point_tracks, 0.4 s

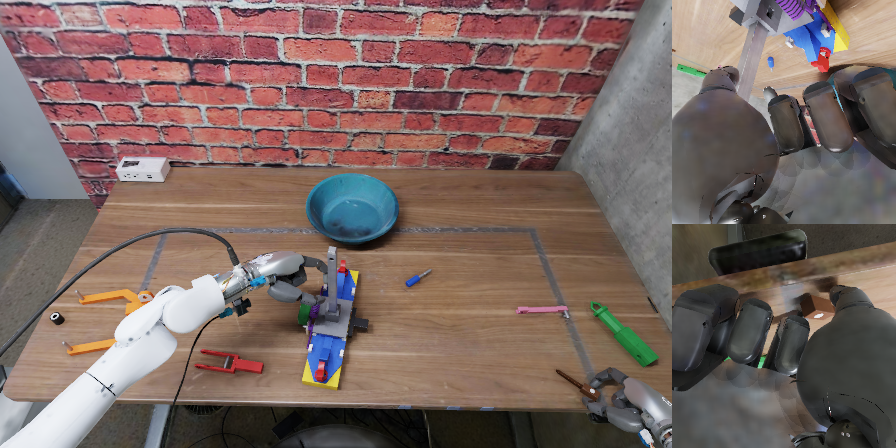R 532 354 860, -43 22 88, -70 53 -48, 32, tips -21 -135 248, -18 -175 248, -3 -137 150, 18 -140 143, 34 -151 127. L -28 140 869, 70 56 44, 19 -74 64, 33, tips -46 144 238, -45 185 237, -19 146 142, 0 150 131, 19 159 122. Camera 890, 0 -66 -75
0: (655.4, 403.3, 0.755)
1: (596.4, 384.9, 0.872)
2: (586.4, 403.1, 0.848)
3: (-0.021, -0.135, 0.248)
4: (-0.018, -0.175, 0.248)
5: (-0.003, -0.137, 0.150)
6: (0.018, -0.140, 0.143)
7: (0.034, -0.151, 0.127)
10: (279.4, 260.6, 0.815)
11: (325.3, 279.8, 0.886)
12: (320.0, 301.2, 0.852)
13: (-0.046, 0.144, 0.238)
14: (-0.045, 0.185, 0.237)
15: (-0.019, 0.146, 0.142)
16: (0.000, 0.150, 0.131)
17: (0.019, 0.159, 0.122)

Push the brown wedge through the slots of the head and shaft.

0: (655.4, 402.9, 0.755)
1: (593.4, 389.9, 0.865)
2: (589.5, 396.9, 0.855)
3: (-0.016, -0.145, 0.244)
4: (-0.015, -0.166, 0.244)
10: (279.3, 260.6, 0.816)
11: (325.4, 279.2, 0.887)
12: (319.7, 301.9, 0.851)
13: (-0.046, 0.145, 0.238)
